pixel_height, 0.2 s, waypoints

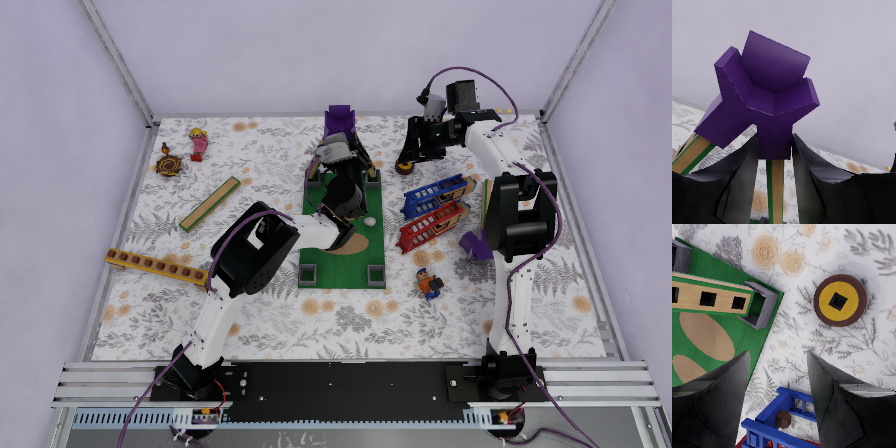R 169 843 689, -58 70 41, 81 46 37, 44. L 19 747 672, -12 -26 96, 92 -38 1, 25. Camera 944, -1 86 51, 100 1 0

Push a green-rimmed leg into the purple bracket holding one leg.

R408157101500500500501 L349138194499501501475
